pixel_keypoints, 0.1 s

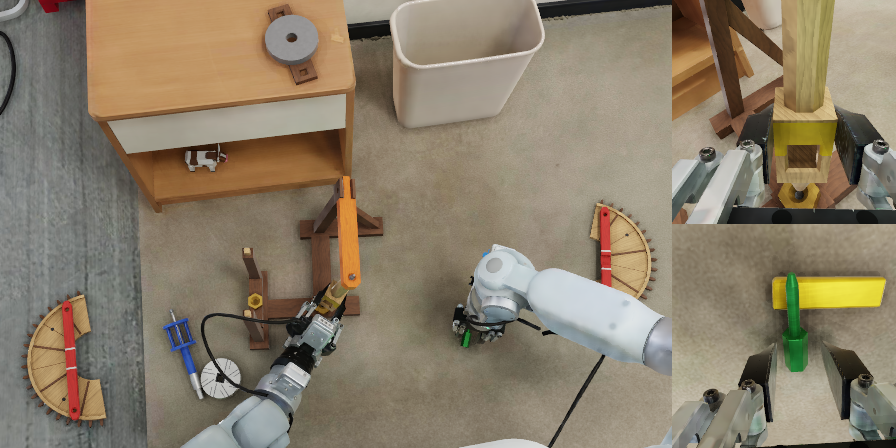R 250 218 1439, -4 45 89, 96 26 -9, 31. L -1 125 1370, 41 -68 61, 84 55 5, 34. Camera 1443, 0 -34 -94

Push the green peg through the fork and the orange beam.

R643640500625671499635675501 L471679500504607499495598501
